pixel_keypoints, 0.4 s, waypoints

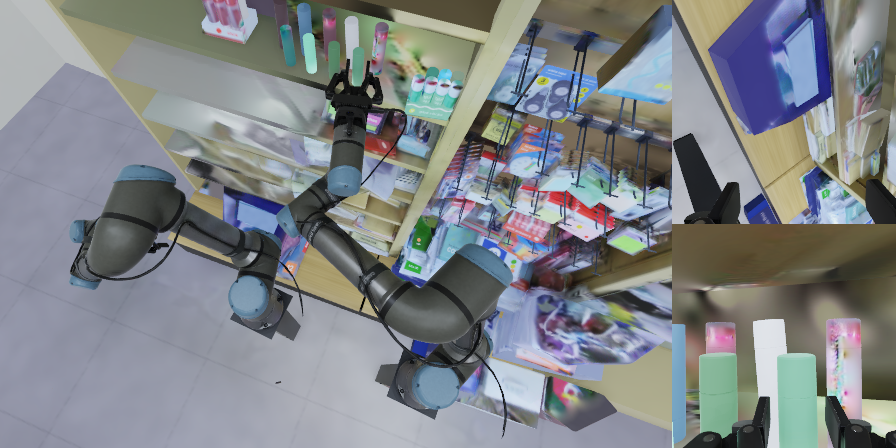R 54 -385 871, 13 -97 20, 99 12 -5, 43. L -628 42 1371, 58 4 81, 45 -85 -27, 88. Camera 1875, 0 -37 -93

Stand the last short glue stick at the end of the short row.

R514338428504270445536274445 L305515500343496499333536501
